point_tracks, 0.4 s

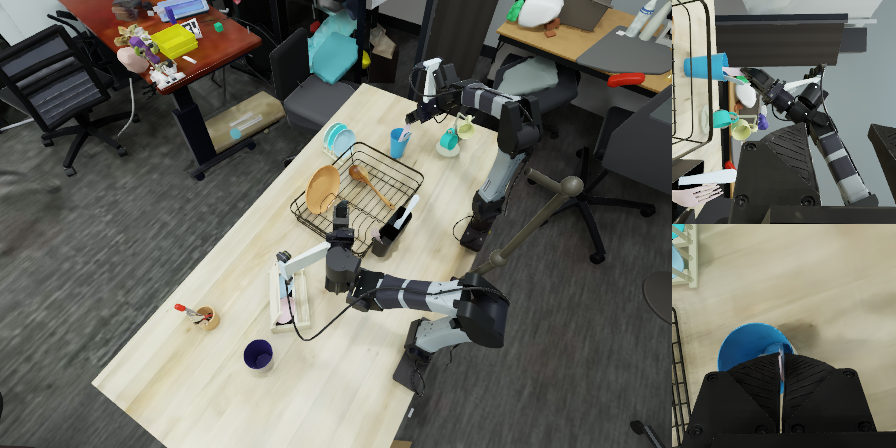R 266 -383 1331, -54 11 83, 72 -45 53, 2. L 14 -34 930, 5 -84 54, 2 -54 -84, 47. Camera 1060, 0 -55 -84
0: (433.6, 107.2, 1.231)
1: (406.6, 120.5, 1.325)
2: (410.3, 118.7, 1.336)
10: (339.6, 252.0, 0.865)
11: (342.1, 203.0, 0.902)
12: (341.2, 218.1, 0.958)

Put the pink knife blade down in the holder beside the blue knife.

0: (436.8, 84.7, 1.111)
1: (409.6, 98.0, 1.213)
2: (413.6, 95.5, 1.221)
10: (338.5, 253.0, 0.869)
11: (340.6, 204.3, 0.907)
12: (340.6, 219.5, 0.963)
